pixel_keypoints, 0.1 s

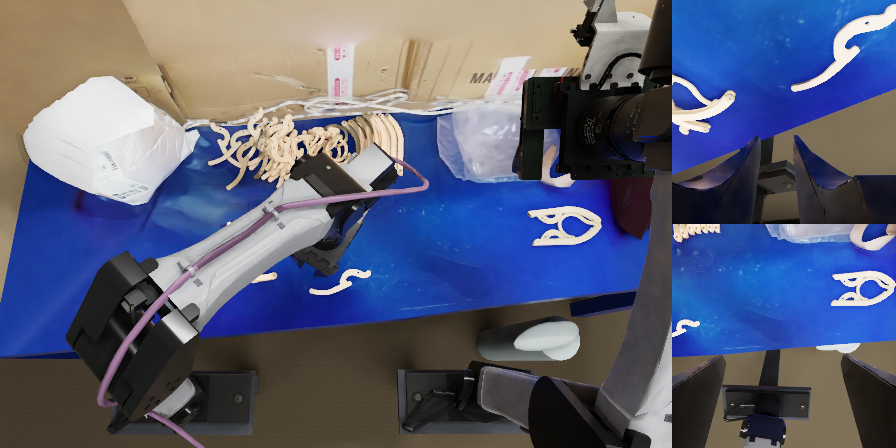R 256 -75 538, -2 -19 98, 100 -3 2, 87. L -39 64 734, -6 28 96, 85 52 -10, 24. Camera 811, 0 -28 -96

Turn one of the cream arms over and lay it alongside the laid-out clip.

R783416500 L456532488470555496442554486
